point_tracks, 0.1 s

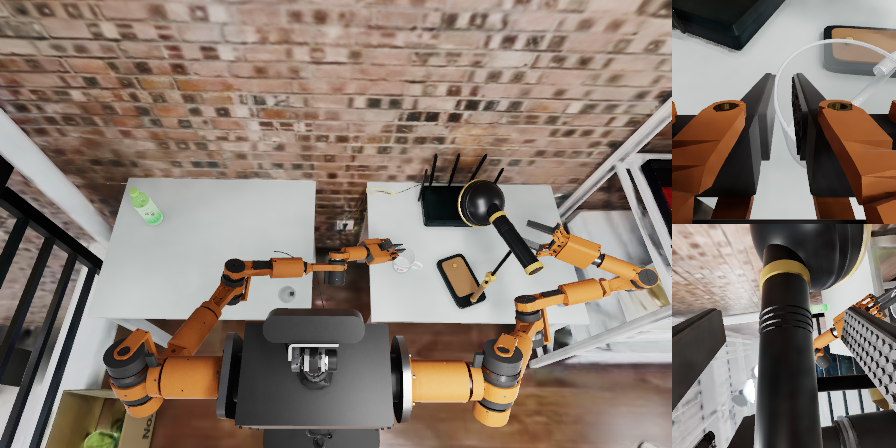R 533 20 1141, -89 -38 27, 0 58 82, 71. L 232 89 1446, 70 -2 71, 44 79 -42, 10. Camera 1449, 2 -47 -88
0: (565.9, 247.6, 1.109)
1: (528.5, 221.9, 1.104)
2: (516.4, 239.8, 1.178)
10: (379.2, 250.7, 1.361)
11: (402.1, 252.0, 1.440)
12: (397.8, 245.1, 1.452)

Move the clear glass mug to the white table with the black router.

0: (566.0, 247.5, 1.109)
1: (528.7, 221.7, 1.103)
2: (516.4, 239.9, 1.178)
10: (384.8, 259.3, 1.359)
11: (406.8, 260.2, 1.439)
12: (404.2, 255.5, 1.448)
